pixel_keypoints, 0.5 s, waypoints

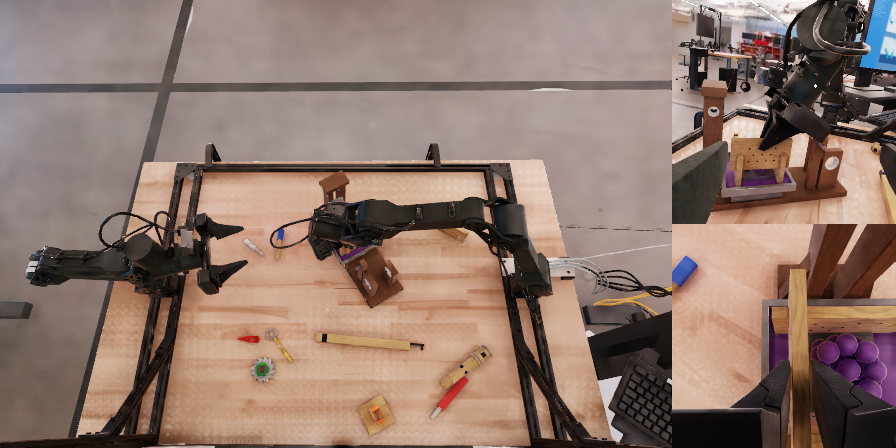R 8 18 1009, -24 -1 97, 86 -46 20, 8. L -211 47 889, 97 -23 4, 22 82 -52, 80. Camera 1043, -1 -43 -90

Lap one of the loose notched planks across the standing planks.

R516516512499517511507511509 L351551500
